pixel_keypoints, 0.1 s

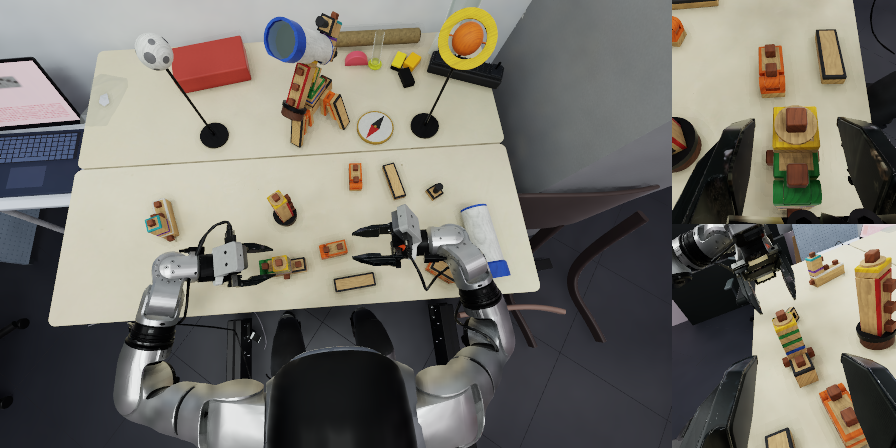R 42 41 556, -99 5 12, 2 -83 56, 48. L -135 77 585, 84 -1 53, 17 95 -25, 47. Camera 703, 0 -27 -96

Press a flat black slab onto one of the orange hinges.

R580548553523584601521541573 L360568474429587474424531478
